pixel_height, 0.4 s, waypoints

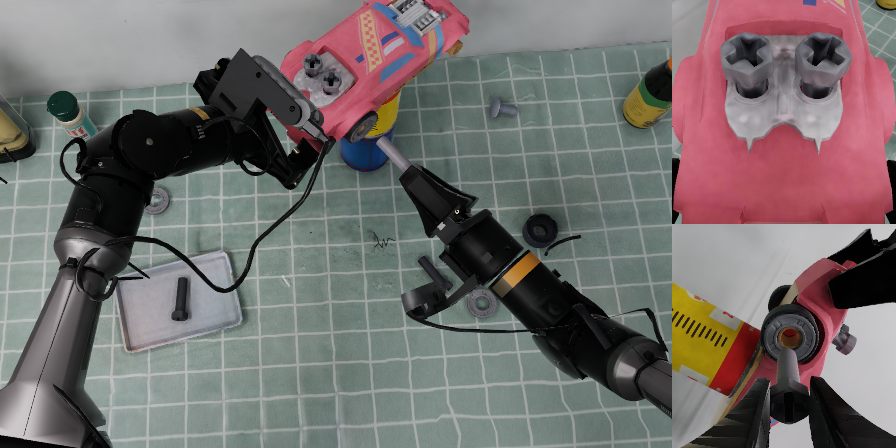R 85 725 291, -66 1 75, -39 -86 -33, 18. L -46 707 360, 57 65 50, 66 0 -75, 93. Camera 953, 0 95 32, 100 0 0

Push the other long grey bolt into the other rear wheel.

R406175228500498500486 L292114246500500500489
